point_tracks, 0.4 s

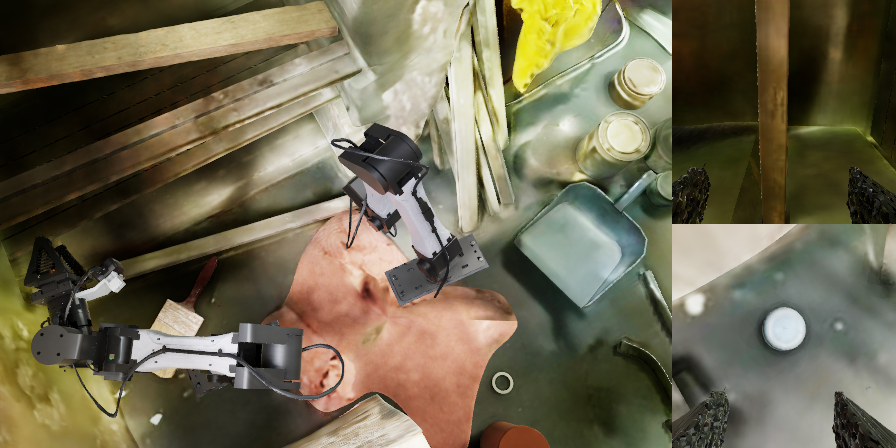R 140 -77 1504, 24 -31 92, 97 10 -22, 54. L -467 40 1011, -35 -91 21, -1 23 97, 69. Camera 1513, 0 -23 -97
0: (385.2, 206.7, 1.394)
1: (378.7, 191.3, 1.512)
2: (408.6, 193.9, 1.496)
10: (70.0, 317.9, 0.985)
11: (62.9, 253.6, 1.054)
12: (39.0, 243.2, 0.967)

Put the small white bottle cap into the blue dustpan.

0: (386.9, 200.3, 1.419)
1: (382.4, 181.3, 1.533)
2: (407.9, 195.5, 1.527)
10: (70.4, 318.3, 0.985)
11: (62.3, 254.6, 1.055)
12: (38.1, 244.1, 0.968)
